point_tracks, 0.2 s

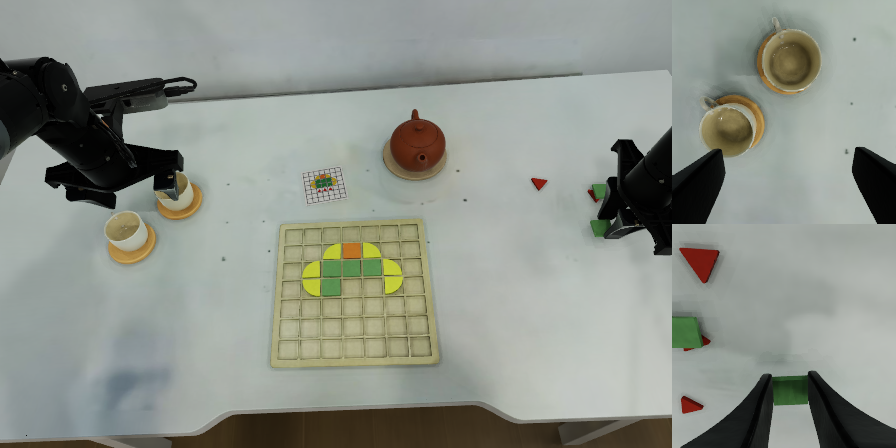R 381 -1 659, -6 52 85, 1 85 -52, 24. L -265 -41 652, 8 38 92, 99 -12 -4, 83. Camera 630, -7 -53 -84
0: (669.5, 169.4, 0.557)
1: (607.9, 210.2, 0.671)
2: (618.0, 237.4, 0.648)
10: (93.0, 147.3, 0.542)
11: (178.7, 189.0, 0.650)
12: (104.4, 198.5, 0.654)

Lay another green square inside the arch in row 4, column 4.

0: (600.4, 175.2, 0.552)
1: (554.7, 223.7, 0.659)
2: (568.9, 242.4, 0.642)
10: (93.0, 147.3, 0.542)
11: (178.9, 188.9, 0.650)
12: (104.5, 198.6, 0.654)
